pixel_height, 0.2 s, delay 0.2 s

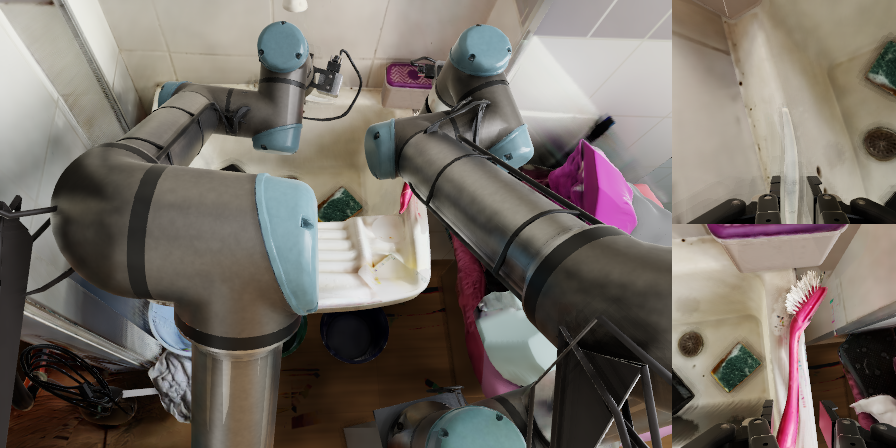R 248 773 505, 1 99 11, 100 0 -8, 41. L 11 826 666, 12 89 43, -23 45 -86, 24. Camera 862, 9 91 40, 99 -10 0

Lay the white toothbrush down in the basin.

R421151089500500500501 L303095025500500500501
